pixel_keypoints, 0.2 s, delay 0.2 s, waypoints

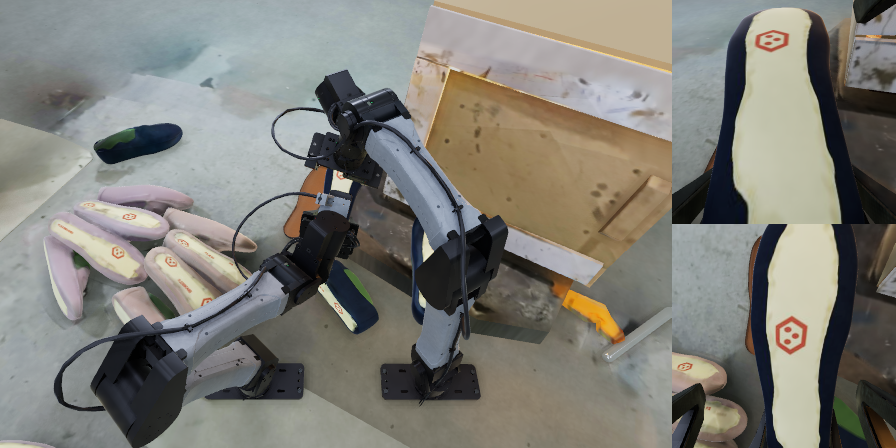R 9 -107 785, -15 20 97, 95 29 9, 97. L -4 -12 819, 19 -50 85, 97 24 -7, 66. Camera 849, 2 -56 -83

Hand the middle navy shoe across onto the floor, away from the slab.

R556389504511415504569440500 L479502499490455501470454492
